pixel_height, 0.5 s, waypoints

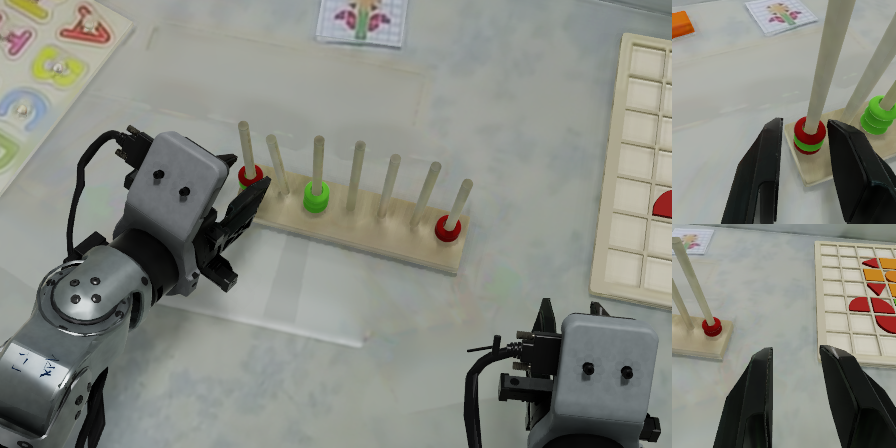R 152 623 170, 11 42 90, 99 0 -12, 25. L -68 673 289, 53 42 74, 81 2 -59, 25. Camera 711, 0 94 35, 100 0 0

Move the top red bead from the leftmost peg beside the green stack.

R571317088500500500499 L247179036500501499485
